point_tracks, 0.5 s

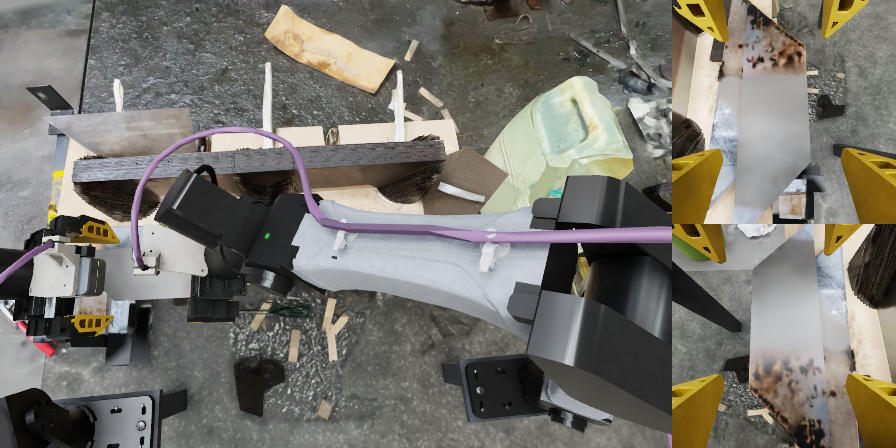R -185 59 532, -63 24 74, -4 -96 28, 93. L -306 73 522, 58 16 80, 5 97 -23, 93. Camera 575, 4 -32 -95
0: (239.6, 250.9, 0.444)
1: (197.6, 310.0, 0.516)
2: (202.3, 227.6, 0.548)
10: (-9.1, 273.2, 0.426)
11: (102.9, 322.0, 0.509)
12: (110.0, 236.9, 0.535)

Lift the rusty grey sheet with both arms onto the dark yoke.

0: (238.1, 250.1, 0.442)
1: (195.7, 308.8, 0.515)
2: (199.8, 226.1, 0.545)
10: (-5.8, 273.1, 0.430)
11: (104.5, 321.7, 0.513)
12: (111.9, 237.3, 0.539)
